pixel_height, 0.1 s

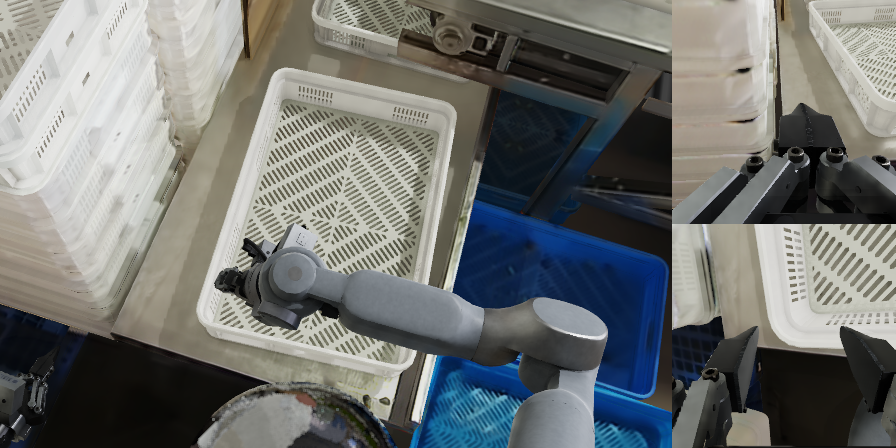R -104 1146 432, -35 90 27, 85 42 -31, 54. L -370 1109 317, 32 31 89, 94 0 -34, 0. Camera 1324, 5 89 44, 100 -6 0

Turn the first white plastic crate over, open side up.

R248298208503499513505 L056351216
